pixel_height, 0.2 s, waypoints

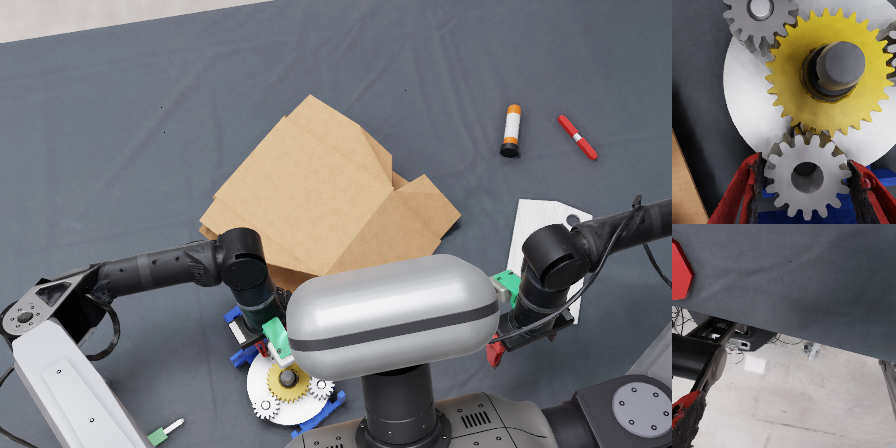R 278 1131 246, 2 96 -29, 90 11 41, 98. L -94 1219 277, 18 93 -31, -86 -1 -52, 42. Camera 1287, 0 93 37, 100 0 0

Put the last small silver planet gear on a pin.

L278346050500500501458
